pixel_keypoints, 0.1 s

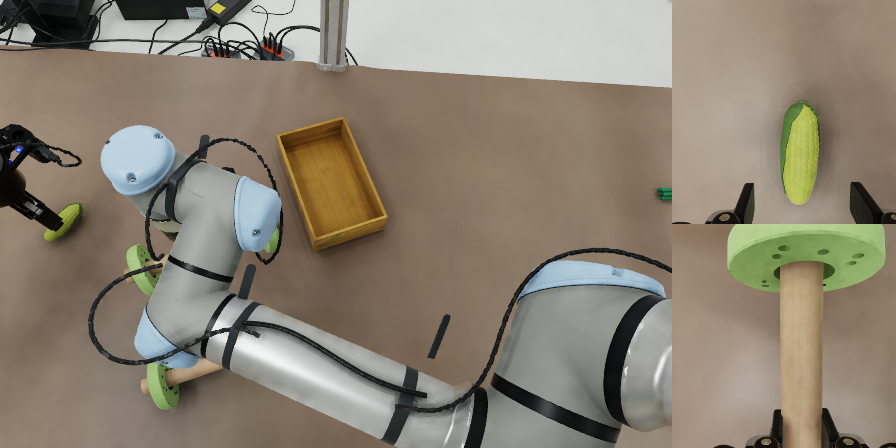R -226 41 755, -3 39 92, 40 85 -34, 27. L -552 -13 815, -5 39 92, 86 48 -16, 67. Camera 834, 4 -39 -92

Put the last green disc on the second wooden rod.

R347539550366561538369582547 L168445500228507499192472500
